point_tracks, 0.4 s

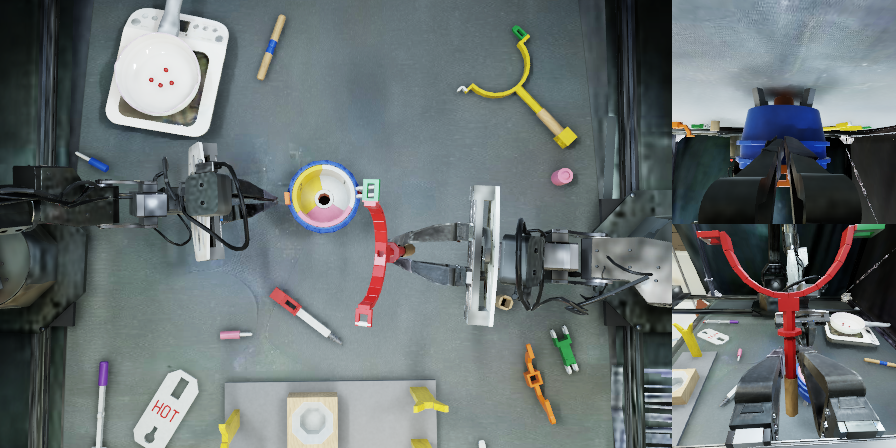R 66 31 640, -100 -4 8, 4 -100 -1, 10. L -92 -32 792, 86 -3 51, -8 -99 8, 0. Camera 849, 0 -7 -100
0: (504.2, 256.8, 0.630)
1: (394.3, 265.1, 0.640)
2: (395.5, 238.0, 0.639)
10: (183.4, 201.9, 0.730)
11: (269.0, 193.9, 0.792)
12: (270.1, 208.1, 0.791)

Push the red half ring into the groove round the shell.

0: (552.1, 220.3, 0.648)
1: (456.4, 218.1, 0.726)
2: (457.6, 202.4, 0.723)
10: (186.3, 201.8, 0.729)
11: (272.1, 194.0, 0.790)
12: (273.1, 208.3, 0.789)
